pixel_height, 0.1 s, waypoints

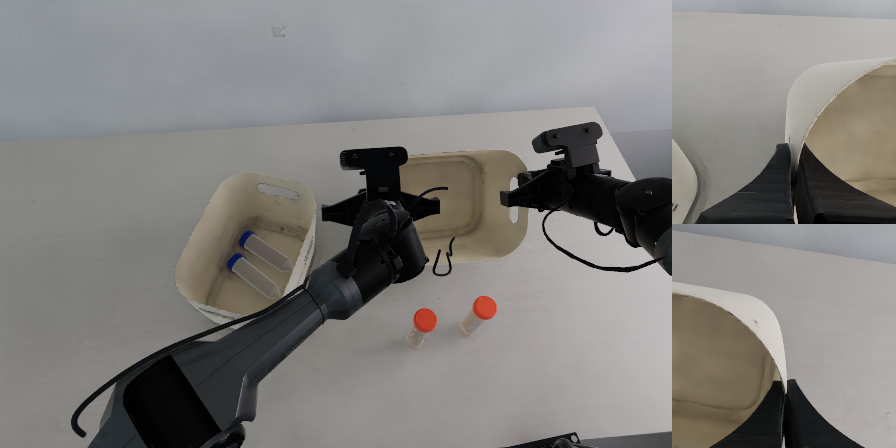R 303 540 414, -19 67 72, 97 1 25, 3. L 62 544 383, 0 66 75, 100 -4 4, 4. Camera 733, 0 85 52, 100 0 0

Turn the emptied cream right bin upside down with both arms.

R529180181513495499497 L383207169504499501496
